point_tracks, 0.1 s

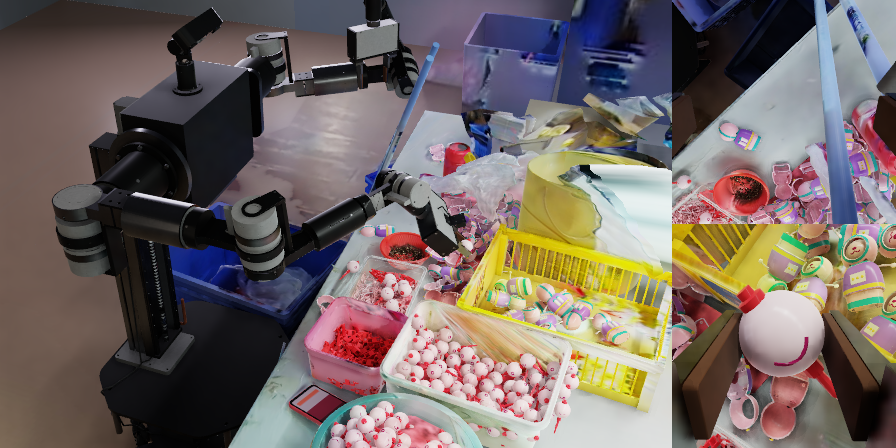R 294 50 1784, 64 47 61, 11 73 -67, 31. L 106 -408 2211, 2 82 57, 88 -29 38, 74. Camera 1271, 0 -83 -56
0: (434.6, 221.1, 1.710)
1: (461.3, 237.4, 1.801)
2: (466.2, 254.1, 1.766)
10: (373.3, 40.6, 2.142)
11: (387.2, 77.3, 2.228)
12: (358.7, 84.4, 2.193)

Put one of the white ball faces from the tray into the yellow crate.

0: (450.1, 224.6, 1.717)
1: (478.7, 241.0, 1.801)
2: (482.3, 254.0, 1.776)
